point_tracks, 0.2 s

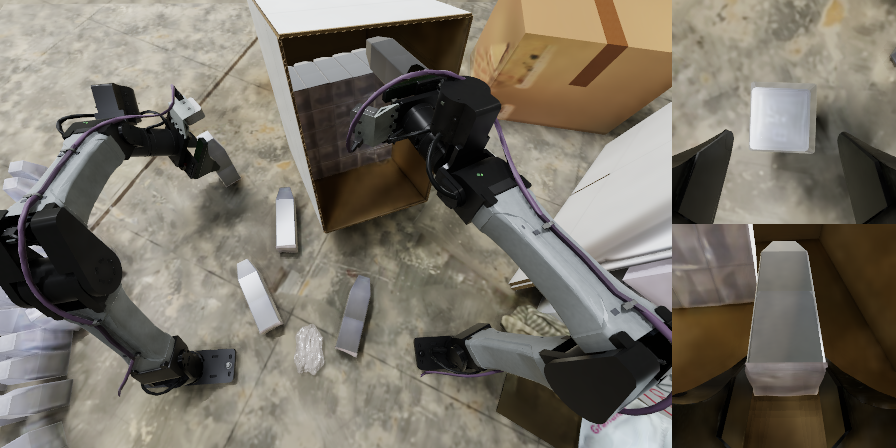R 136 -253 503, -33 -79 52, -4 -53 -84, 49. L -331 -179 701, 56 -23 80, 65 72 -25, 87. Camera 728, 3 -37 -93
0: (446.0, 125.0, 0.441)
1: (407.3, 102.5, 0.532)
2: (414.4, 66.1, 0.474)
10: (155.2, 155.6, 0.606)
11: (217.5, 167.9, 0.688)
12: (195.0, 140.5, 0.715)

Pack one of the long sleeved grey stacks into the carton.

0: (439.2, 107.1, 0.453)
1: (405.3, 76.9, 0.526)
2: (408.0, 62.2, 0.502)
10: (164.8, 154.5, 0.627)
11: (224.2, 167.9, 0.708)
12: (203.3, 141.3, 0.737)
